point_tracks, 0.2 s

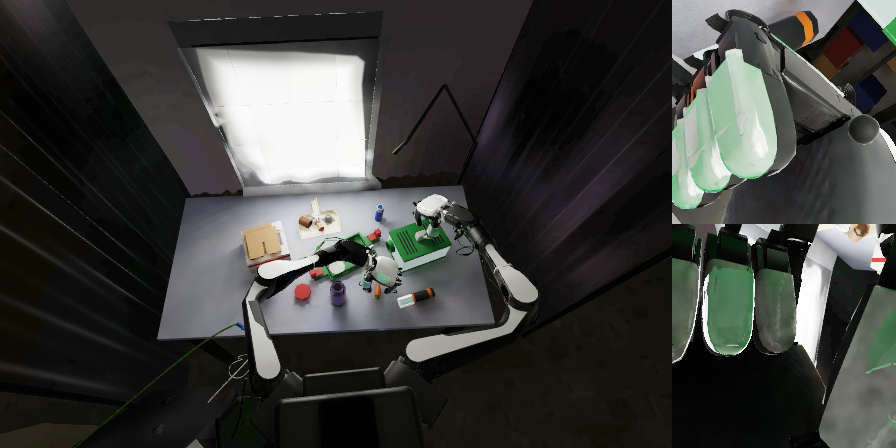R 311 19 1275, -61 62 49, 34 76 -55, 35, tips 47 102 70, 48 42 73, 23 73 8, 36 71 -7, 49 71 -22. L 154 241 1305, -5 89 45, 100 8 -5, 44, tips 26 -108 77, 27 -36 81, 18 -73 13, 35 -70 1, 50 -70 -13. Camera 1280, -2 -51 -86
0: (449.0, 207.5, 1.216)
1: (419.6, 223.4, 1.290)
2: (426.9, 235.3, 1.260)
3: (0.047, 0.102, 0.070)
4: (0.048, 0.042, 0.073)
5: (0.023, 0.073, 0.008)
6: (0.036, 0.071, -0.007)
7: (0.049, 0.071, -0.022)
10: (381.9, 262.3, 1.251)
11: (387.1, 290.9, 1.303)
12: (369.4, 289.2, 1.307)
13: (0.026, -0.108, 0.077)
14: (0.027, -0.036, 0.081)
15: (0.018, -0.073, 0.013)
16: (0.035, -0.070, 0.001)
17: (0.050, -0.070, -0.013)

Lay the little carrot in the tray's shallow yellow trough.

0: (449.0, 207.5, 1.216)
1: (419.2, 222.8, 1.291)
2: (427.2, 235.9, 1.258)
3: (0.047, 0.101, 0.070)
10: (381.5, 263.6, 1.258)
11: (387.6, 292.0, 1.310)
12: (368.5, 290.4, 1.314)
14: (0.027, -0.037, 0.081)
